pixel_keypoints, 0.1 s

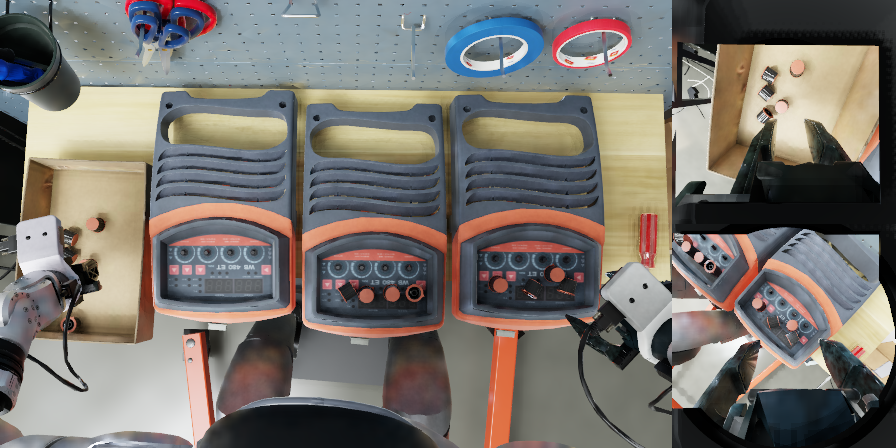R 312 91 685, -36 -28 89, 71 -70 6, 69. L -356 66 789, -10 -13 99, 97 -23 7, 32. Camera 855, -2 -10 -99

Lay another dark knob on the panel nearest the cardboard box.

R844681500730652500782571500 L208604505257566504223579503
